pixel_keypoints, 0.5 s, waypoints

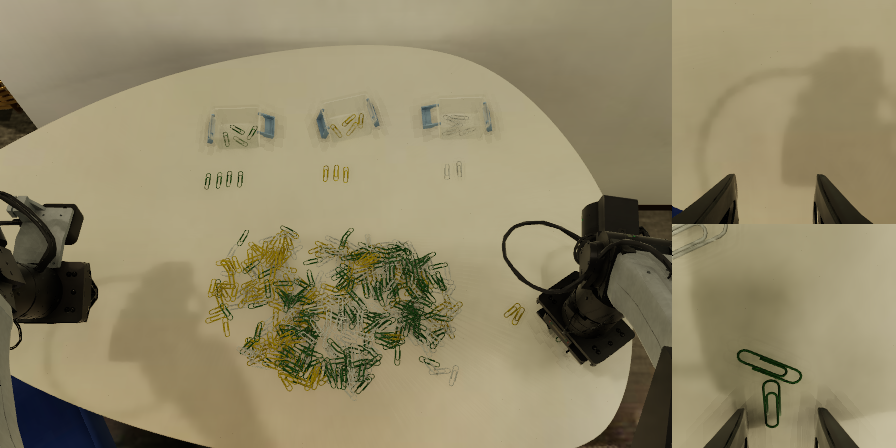R 303 150 846, 4 45 89, 55 74 -40, 34. L -319 84 780, 5 12 99, 100 0 -5, 40. Camera 853, -4 -44 -90

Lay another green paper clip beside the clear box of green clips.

R754624511719657503732681517 L187600500266603500214602500
